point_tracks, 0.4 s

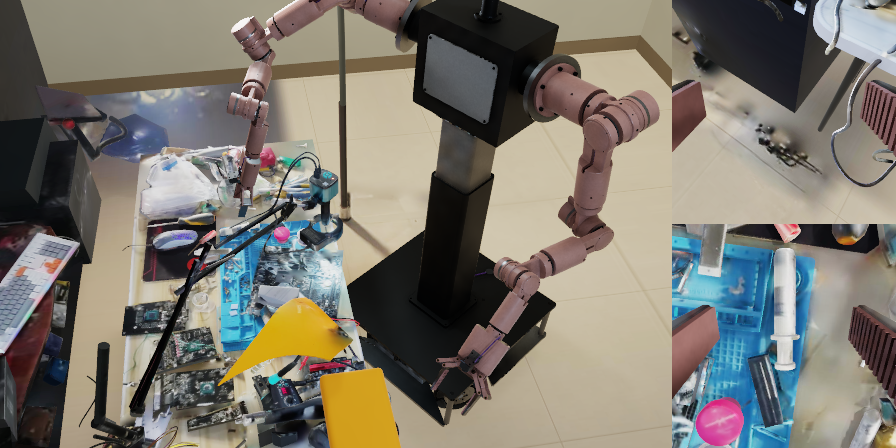R -283 -51 2085, -27 74 61, -25 -67 70, 74. L 255 410 1638, -54 84 9, -69 -50 52, 81. Base. Camera 1512, 0 -72 -69
0: (247.3, 174.3, 2.011)
1: (241.8, 217.2, 2.052)
2: (236.7, 196.1, 2.118)
10: (476.4, 360.0, 1.627)
11: (430.3, 389.0, 1.664)
12: (464.4, 417.0, 1.612)
base: (0.000, 0.000, 0.000)

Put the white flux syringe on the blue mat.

0: (257.0, 151.5, 1.955)
1: (245.6, 196.2, 1.988)
2: (240.2, 173.5, 2.058)
10: (476.3, 359.9, 1.627)
11: (430.2, 388.9, 1.664)
12: (464.3, 417.0, 1.612)
